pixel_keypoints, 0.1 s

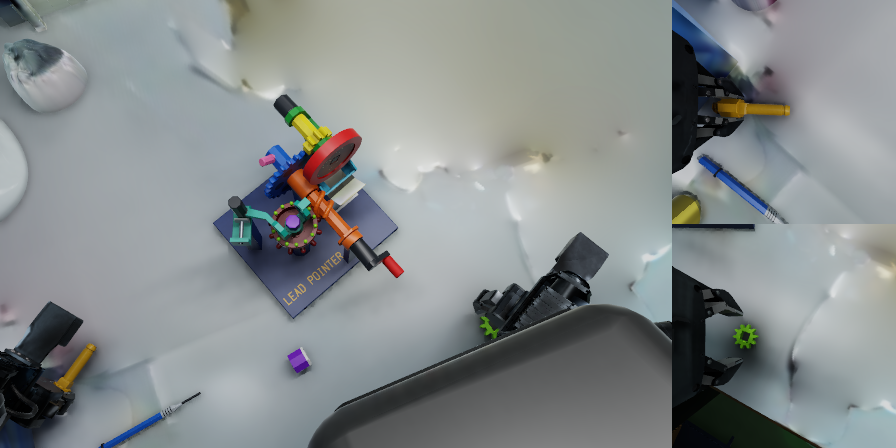R 255 153 851, 1 24 97, 74 66 -17, 68. L -433 265 850, -3 30 95, 86 49 -12, 27. Camera 907, 0 -25 -97

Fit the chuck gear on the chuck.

R688637507640617506686678506 L182755500228761502216749498
